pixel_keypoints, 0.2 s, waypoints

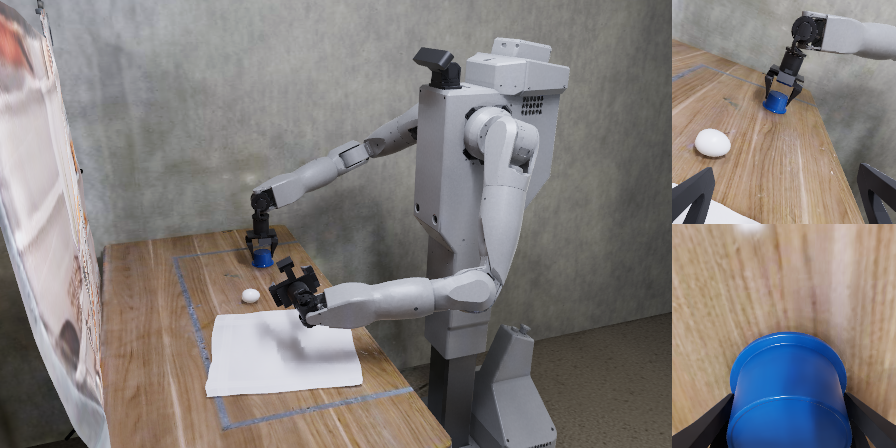R -268 115 2214, 1 94 34, -97 9 -22, 66. L -137 155 1756, -33 -33 88, 88 -45 16, 89. Base. Head 0 50. Camera 904, 0 -94 -34

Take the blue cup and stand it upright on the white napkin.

R426490497437535494417539495 L465607502470567502436593502 B500500500
